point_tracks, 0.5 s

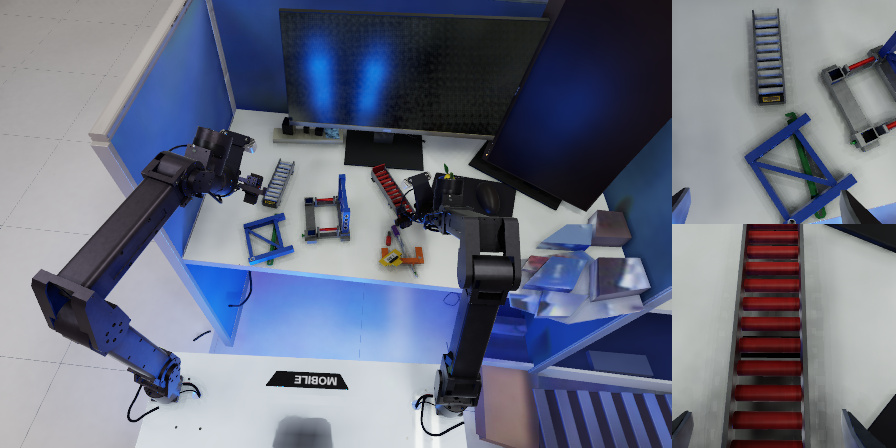R 206 -45 1108, -33 -16 93, 91 -33 26, 68. L -212 -90 887, 16 -4 99, 94 31 -14, 68. Camera 946, 3 -56 -83
0: (434.1, 214.0, 0.997)
1: (396.3, 213.0, 1.097)
2: (423.6, 202.8, 1.120)
10: (215.9, 180.0, 0.768)
11: (258.6, 189.4, 0.881)
12: (222.6, 177.7, 0.893)

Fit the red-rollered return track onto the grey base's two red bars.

0: (426.1, 212.0, 1.036)
1: (390.5, 211.3, 1.136)
2: (416.7, 201.5, 1.159)
10: (216.0, 180.0, 0.768)
11: (258.3, 189.4, 0.881)
12: (222.8, 177.8, 0.893)
